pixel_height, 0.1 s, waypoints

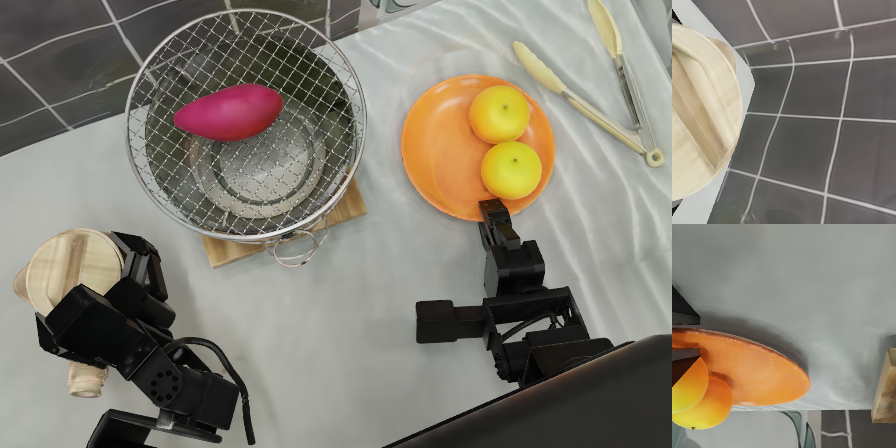R 197 821 158, -11 54 83, -8 -84 54, 18. L -277 700 75, -70 41 59, 65 1 76, 102. Camera 841, 0 98 18, 100 0 0

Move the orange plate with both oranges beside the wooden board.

R491216021500500500499 L047265205501499500469
